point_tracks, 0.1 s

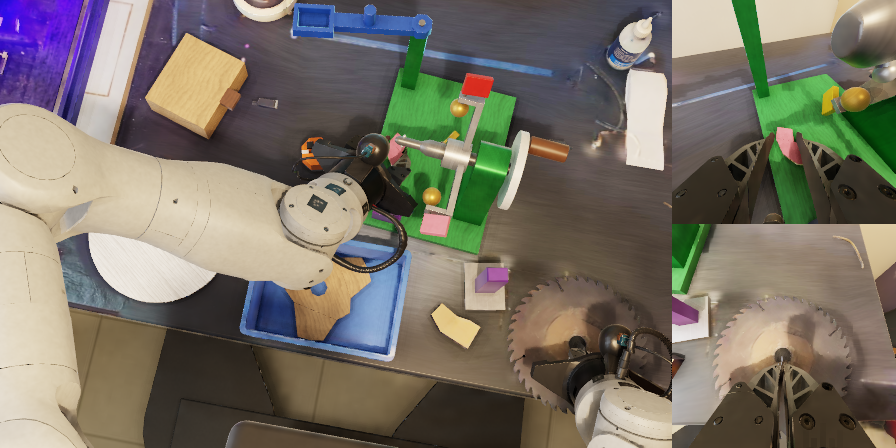R 311 162 1041, 9 -21 97, 98 19 -5, 0. L 77 -104 1095, 44 -47 77, 82 55 -13, 33. Camera 1068, 0 -23 -97
0: (601.9, 389.4, 0.924)
1: (572.7, 349.5, 1.041)
2: (588.4, 352.6, 1.040)
10: (355.6, 184.5, 1.003)
11: (409.7, 156.7, 1.091)
12: (376.8, 135.4, 1.098)

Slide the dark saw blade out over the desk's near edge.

0: (604.3, 380.0, 0.925)
1: (573.5, 345.0, 1.043)
2: (589.1, 348.1, 1.042)
10: (357.3, 183.0, 1.007)
11: (411.6, 156.1, 1.095)
12: (377.9, 134.2, 1.103)
